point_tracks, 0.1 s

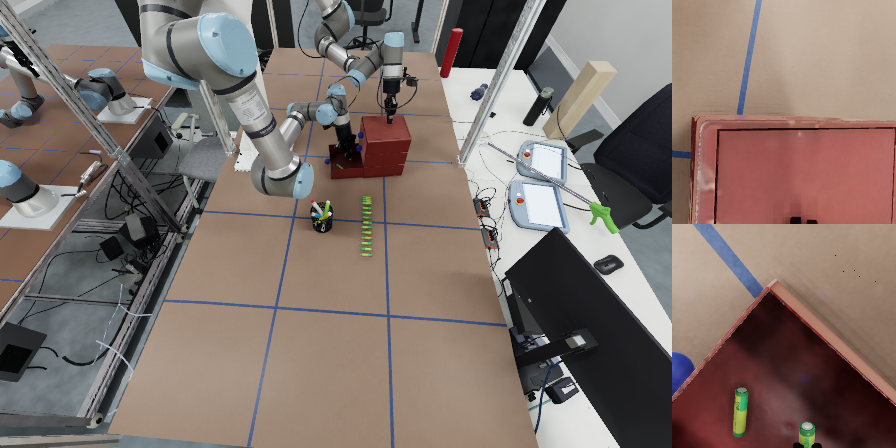R 59 -337 1408, 20 71 68, 68 -60 43, 9. L 238 -456 1273, 4 87 49, 9 49 -87, 8. Camera 1009, 0 -58 -82
0: (343.8, 132.5, 1.327)
1: (346.2, 156.6, 1.402)
2: (350.1, 153.7, 1.414)
10: (391.3, 91.2, 1.214)
11: (390.6, 121.5, 1.261)
12: (389.0, 120.4, 1.286)

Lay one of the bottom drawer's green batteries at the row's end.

0: (339.7, 121.9, 1.250)
1: (343.4, 147.5, 1.328)
2: (346.2, 145.3, 1.336)
10: (391.3, 91.2, 1.214)
11: (390.5, 121.5, 1.261)
12: (389.0, 120.4, 1.285)
